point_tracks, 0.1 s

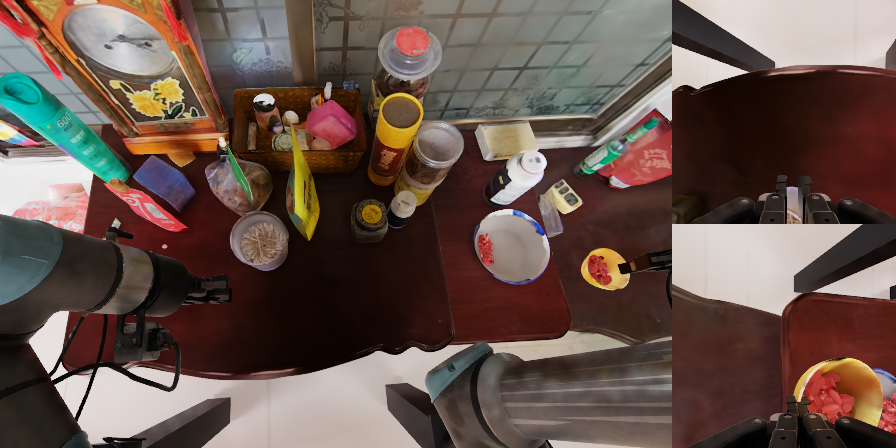R 616 94 721, -35 32 88, -93 -5 -36, 3. L -186 115 550, 30 29 91, -95 16 26, 13. Camera 939, 3 -32 -95
0: (700.5, 254.2, 0.616)
1: (630.7, 268.3, 0.725)
2: (623.9, 268.2, 0.717)
10: (164.3, 286.5, 0.441)
11: (212.0, 296.5, 0.554)
12: (229.6, 294.3, 0.546)

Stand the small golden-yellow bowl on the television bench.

0: (706.5, 258.3, 0.685)
1: (641.7, 270.6, 0.794)
2: (636.3, 270.6, 0.787)
10: (164.4, 286.3, 0.440)
11: (212.1, 296.4, 0.554)
12: (229.6, 294.2, 0.545)
